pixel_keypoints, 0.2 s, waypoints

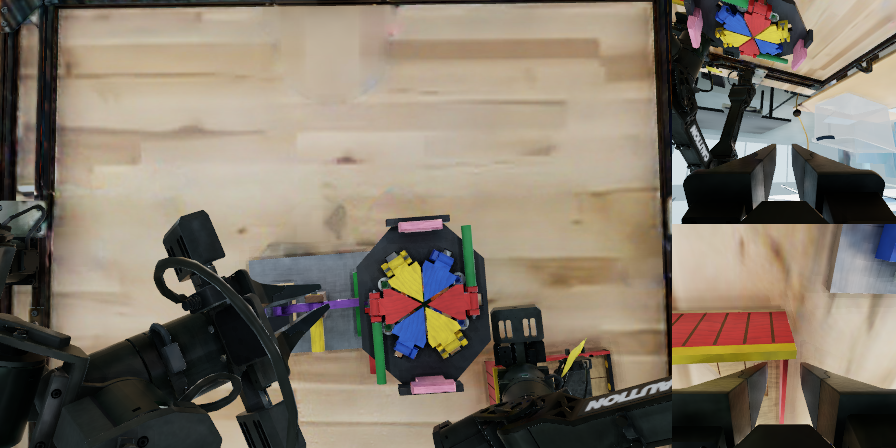R 236 185 816, 21 -8 97, -13 -99 -5, 25. L -20 63 504, 78 -29 56, -41 -91 10, 13. Camera 870, -3 -5 -100

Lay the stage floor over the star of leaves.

R688756507682737506677682506 L338708500468593500482641501
